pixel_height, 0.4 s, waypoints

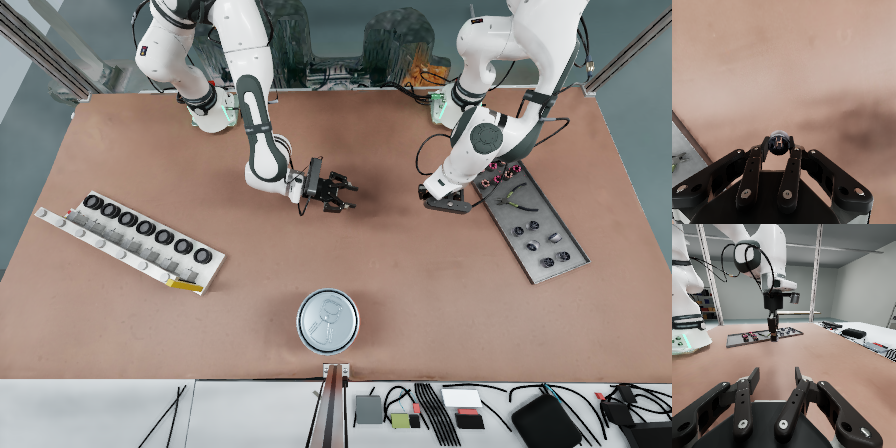R 48 791 374, 96 22 -15, -15 -2 -99, 61. L 312 821 368, -2 100 1, -98 -2 18, 36. Camera 943, -2 94 33, 100 2 0

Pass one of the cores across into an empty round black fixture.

R363201138502502501499 L394204132500498499464
